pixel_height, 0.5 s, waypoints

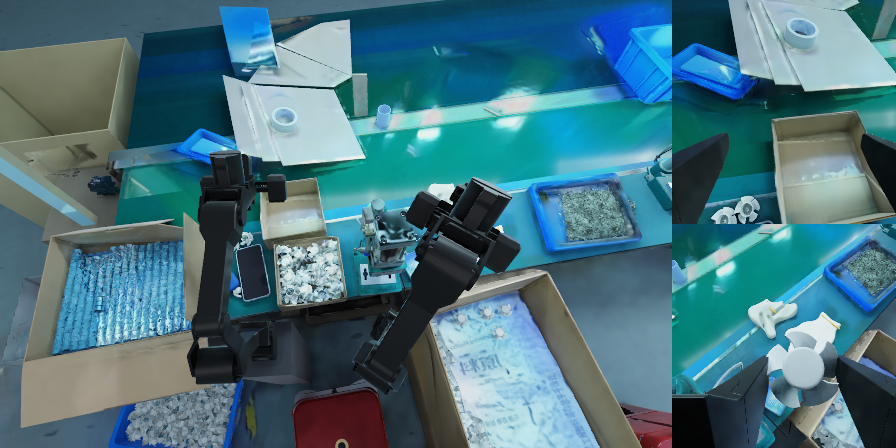R 239 568 294, 42 68 61, 82 1 -57, 39. L -215 678 466, -3 64 77, 100 2 3, 86. Camera 966, -1 89 46, 100 1 0

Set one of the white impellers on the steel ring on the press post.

R414216395504445499496 L251181288
